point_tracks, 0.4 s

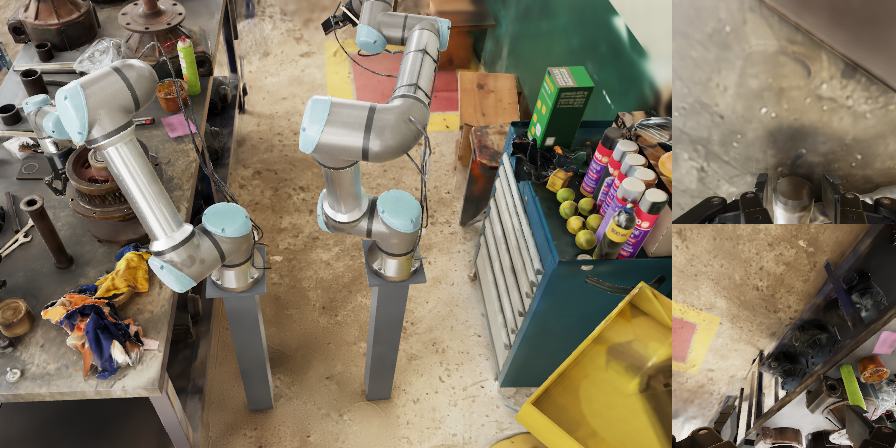R 8 -560 1688, -38 5 92, -85 38 -37, 88. L -786 -80 1807, 16 83 53, 85 -39 36, 48. Camera 1317, 1 -67 -74
0: (356.3, 11.9, 1.578)
1: (354.6, 23.3, 1.709)
2: (322.8, 32.8, 1.668)
10: (63.4, 163.2, 1.743)
11: (90.2, 193.9, 1.819)
12: (67.9, 202.2, 1.795)

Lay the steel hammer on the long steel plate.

0: (356.4, 11.8, 1.578)
1: (354.7, 23.2, 1.709)
2: (322.9, 32.7, 1.668)
10: (63.3, 163.6, 1.741)
11: (83.5, 196.8, 1.810)
12: (74.6, 200.1, 1.800)
